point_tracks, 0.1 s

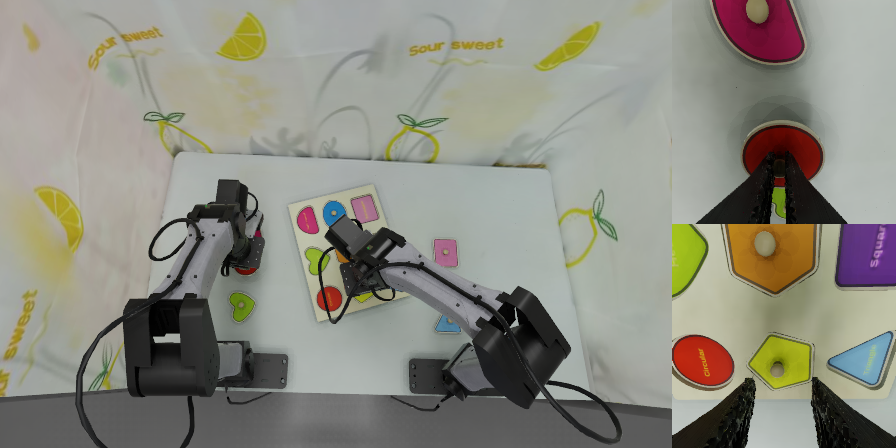R 59 129 869, -5 33 94, 97 -21 12, 41. L -205 82 891, -3 35 94, 99 16 -3, 10. Camera 910, 2 -36 -93
0: (369.9, 270.7, 0.756)
1: (349.5, 285.9, 0.865)
2: (376.2, 279.6, 0.872)
10: (233.8, 244.2, 0.778)
11: (251.6, 261.5, 0.890)
12: (238.6, 259.4, 0.891)

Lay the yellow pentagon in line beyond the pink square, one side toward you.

0: (367.4, 271.8, 0.760)
1: (348.8, 287.2, 0.870)
2: (375.5, 281.1, 0.876)
10: (233.1, 245.7, 0.779)
11: (249.7, 262.7, 0.891)
12: (241.1, 261.3, 0.892)
